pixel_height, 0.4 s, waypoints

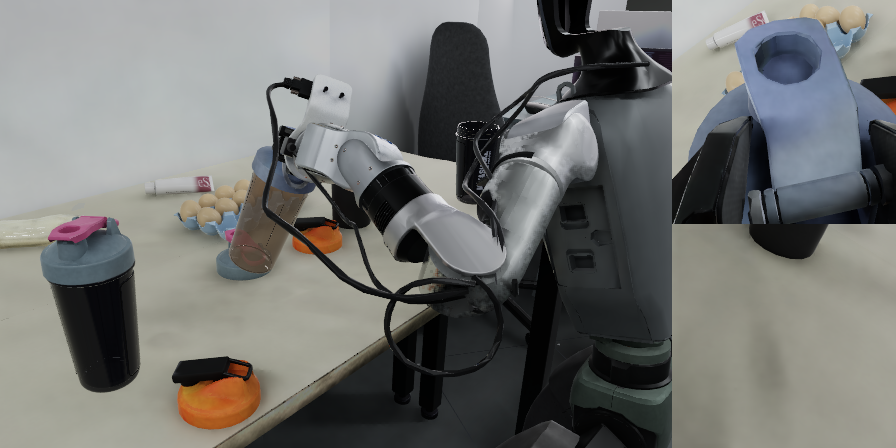R 270 343 975, -96 22 15, 9 -29 95, 82. L -48 190 723, -26 22 94, 91 38 16, 41. Camera 411, 0 37 93, 100 0 0

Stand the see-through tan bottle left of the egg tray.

R507191069493545512500 L235155222501449482459
